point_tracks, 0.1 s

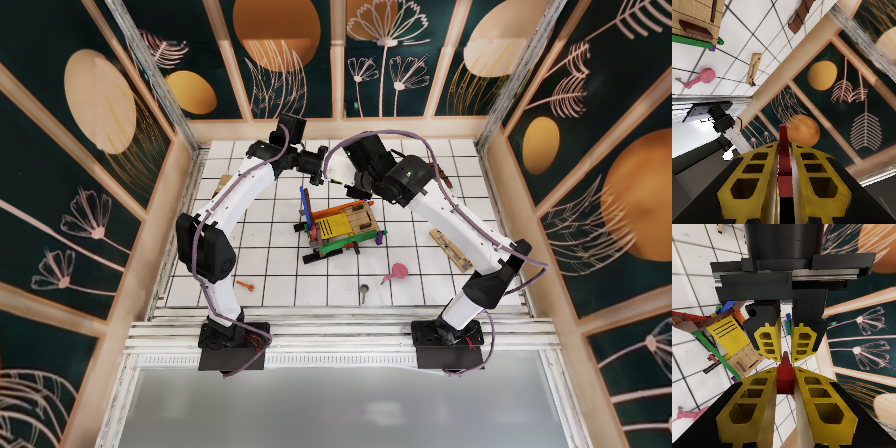R 42 -123 783, -28 -22 93, 26 -95 -15, 13. L 31 -132 820, 93 20 32, 27 -95 -19, 9. Camera 951, -1 -51 -86
0: (371.1, 179.2, 0.671)
1: (351.0, 181.4, 0.786)
2: (354.6, 168.5, 0.781)
10: (303.9, 161.6, 0.782)
11: (349.2, 168.2, 0.818)
12: (346.2, 179.1, 0.823)

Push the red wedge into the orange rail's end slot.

0: (370.9, 179.6, 0.672)
1: (352.0, 179.1, 0.786)
2: (354.2, 171.3, 0.783)
10: (302.8, 162.4, 0.781)
11: (348.9, 167.1, 0.815)
12: (344.6, 182.1, 0.823)
